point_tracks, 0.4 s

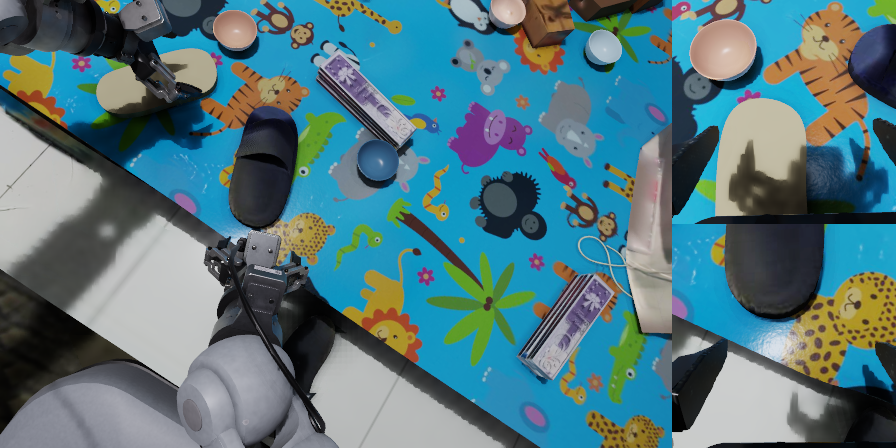R -118 35 638, -9 -36 93, 96 22 18, 99. L -237 -255 650, 37 -10 92, 43 90 -8, 100. Camera 931, 16 -19 -97
0: (253.7, 283.9, 0.526)
1: (223.3, 238.0, 0.627)
2: (298.1, 253.9, 0.648)
10: (125.4, 42.6, 0.539)
11: (204.2, 98.8, 0.645)
12: (174.2, 34.2, 0.654)

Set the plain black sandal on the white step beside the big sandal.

0: (245.7, 261.5, 0.538)
1: (218.2, 222.9, 0.642)
2: (292.4, 237.9, 0.660)
10: (134.9, 34.0, 0.563)
11: (206.5, 93.6, 0.669)
12: (179.8, 31.5, 0.682)
